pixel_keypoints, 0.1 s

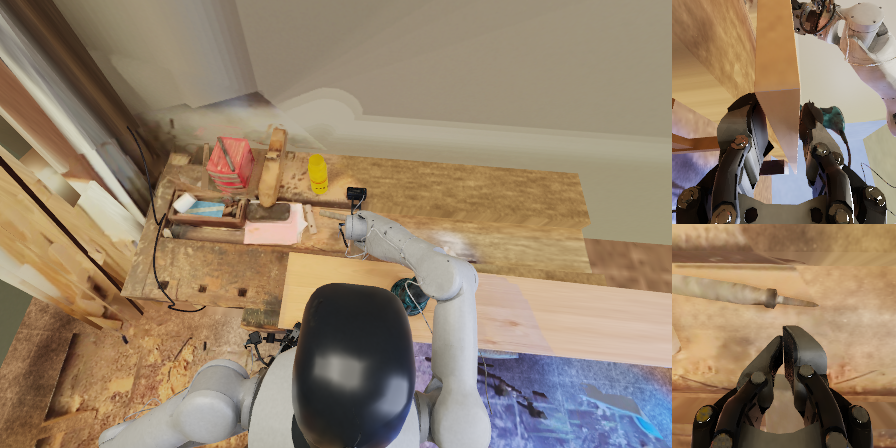R 79 -16 1225, 0 -13 99, 100 5 0, 0. L -117 323 1034, 46 -80 38, 14 -35 -92, 24. Camera 1153, 2 -41 -91

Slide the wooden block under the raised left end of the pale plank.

R522507513518504513524504513 L443707500463652511463653489
